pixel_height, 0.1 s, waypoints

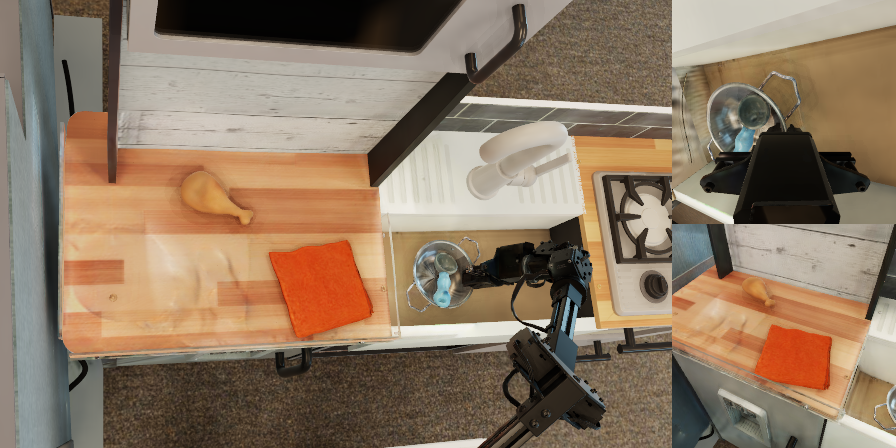R 489 939 197, -43 90 3, 90 43 -7, 6. Camera 1025, 28 93 26, 96 -29 0

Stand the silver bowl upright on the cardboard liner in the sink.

R469279074501499501494
